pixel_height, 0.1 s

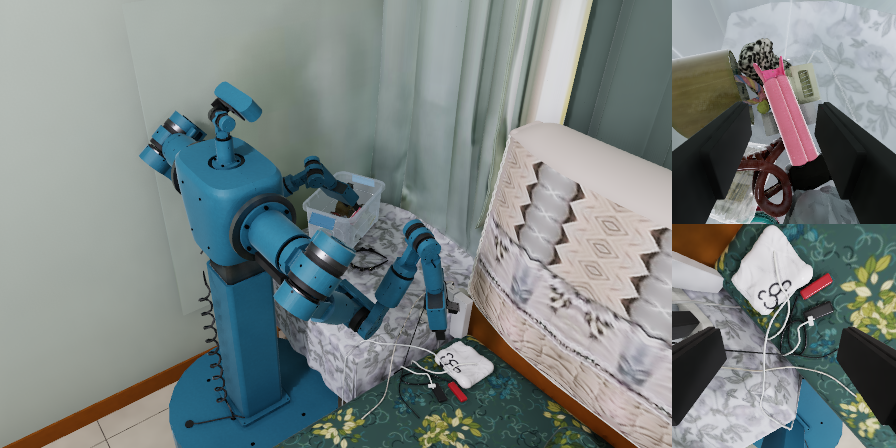R 286 1145 1185, 21 97 14, -10 16 -98, 72. L 58 1202 1883, 47 80 36, 70 -9 -71, 41. Camera 1314, 0 56 83, 100 0 0

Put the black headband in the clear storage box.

R440324169500500500500 L350196161500502502499
